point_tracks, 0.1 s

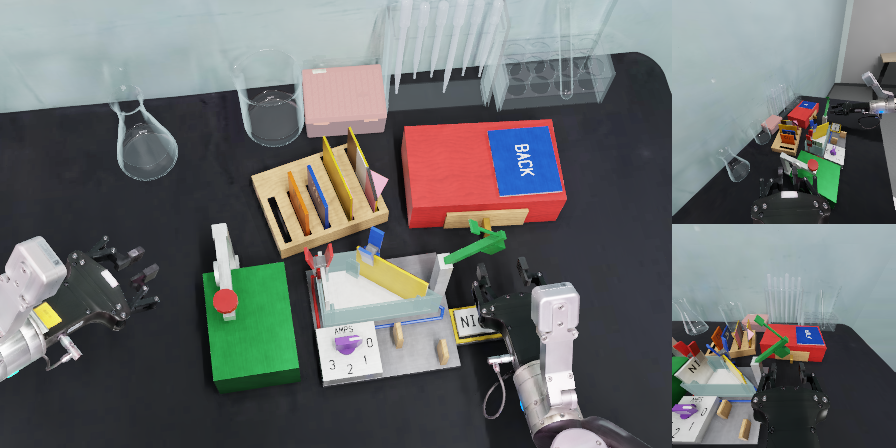R 202 61 1039, -15 -75 64, 99 -14 7, 42. L -210 45 917, 63 -42 66, 66 73 -17, 17. Camera 1084, 0 -42 -91
0: (533.7, 359.7, 0.963)
1: (478.7, 278.3, 1.037)
2: (528.9, 270.9, 1.042)
10: (42.4, 321.9, 0.838)
11: (149.5, 279.6, 0.914)
12: (127.9, 253.8, 0.920)

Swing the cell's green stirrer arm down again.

0: (540.5, 358.1, 0.966)
1: (485.4, 277.1, 1.041)
2: (536.0, 269.7, 1.045)
10: (42.5, 321.9, 0.838)
11: (150.0, 280.1, 0.914)
12: (127.7, 253.3, 0.920)
